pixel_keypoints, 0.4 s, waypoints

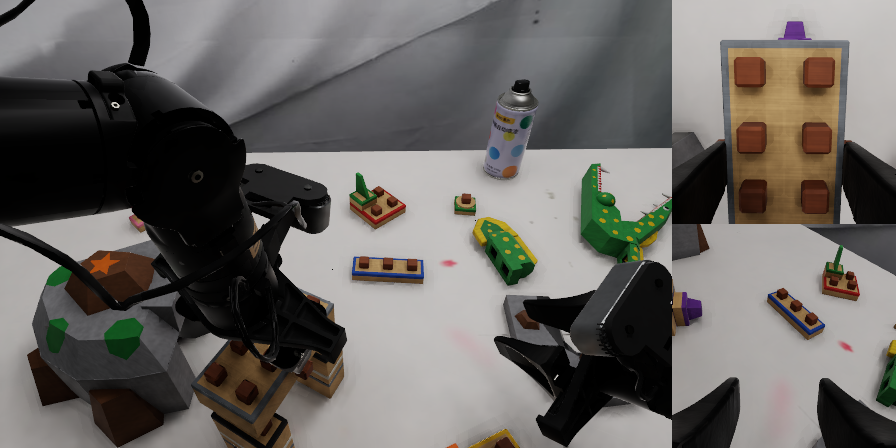R 178 99 421, -55 -9 83, 70 -60 40, 44. L -61 98 388, 11 61 78, 87 33 -37, 63. Camera 471, -5 -73 -68

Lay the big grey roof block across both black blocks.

R836726500668694498705620502 L392567501469705503402653495
